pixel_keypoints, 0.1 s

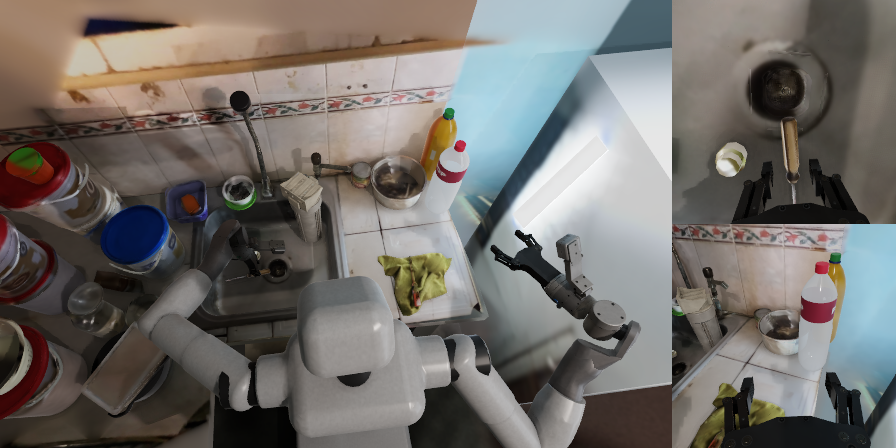R 426 44 931, -48 -61 63, 86 -45 22, 72. L -287 160 1368, 11 46 88, 23 85 -47, 38. Camera 1325, -2 -48 -88

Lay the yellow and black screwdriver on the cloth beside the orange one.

L411549508424580505421555509
